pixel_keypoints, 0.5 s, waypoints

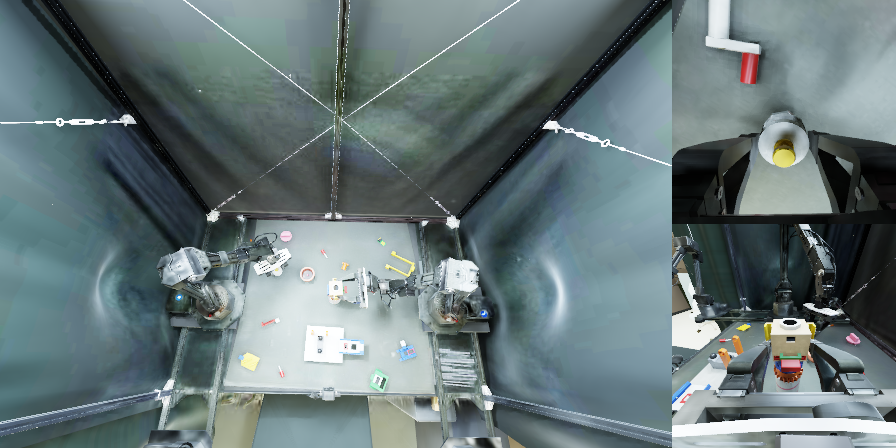R 19 253 1086, -100 3 -5, -5 -90 43, 52. L -259 206 1237, -4 43 90, 84 -47 26, 40. Camera 1252, 3 -43 -90

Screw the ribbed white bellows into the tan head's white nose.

R535595500505609502504586498 L461534370469544382460556382
